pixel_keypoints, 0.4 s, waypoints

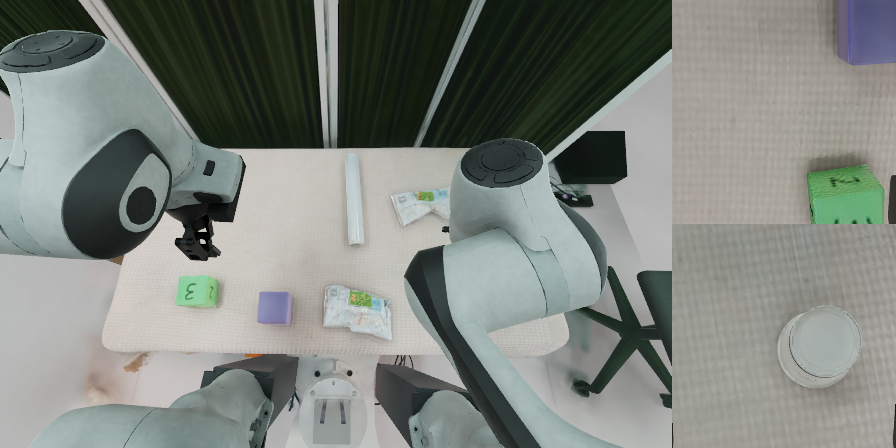R 268 83 542, 33 44 83, -18 90 -40, 85. L -210 8 501, 0 42 91, -6 91 -42, 85. Camera 766, 1 -38 -92

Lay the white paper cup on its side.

R579558751611559644602625661
